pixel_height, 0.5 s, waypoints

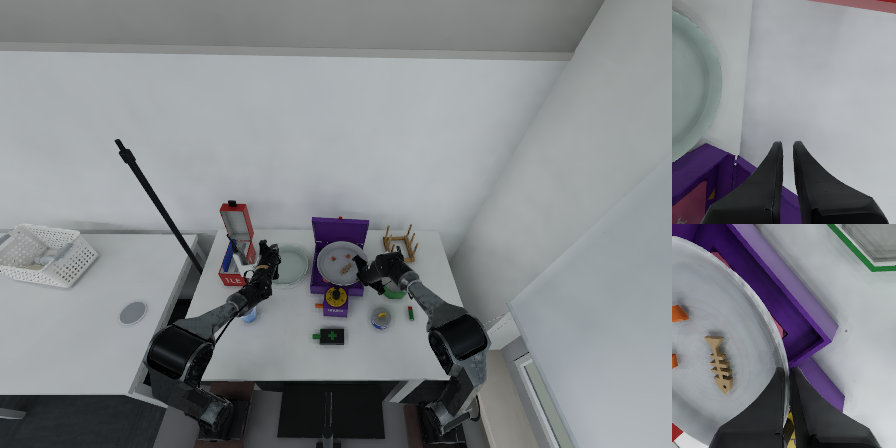R 98 813 471, -27 91 30, 60 41 -68, 2. L -198 751 552, 4 36 93, -22 -91 36, 7. Camera 934, 1 75 66, 100 -2 0

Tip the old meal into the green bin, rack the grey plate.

R364280119499501499498 L275248184500500500499
